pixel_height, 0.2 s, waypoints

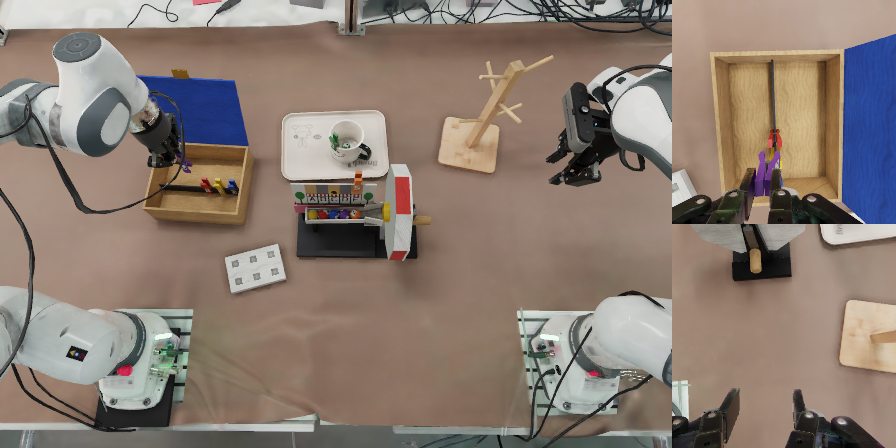R 437 741 370, -22 97 -5, 8 7 99, 45. L -377 818 448, 3 100 1, 9 -1 100, 14. Camera 1046, -1 95 32, 100 1 0

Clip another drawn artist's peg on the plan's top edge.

R555169304500500500499 L186157251501496501486
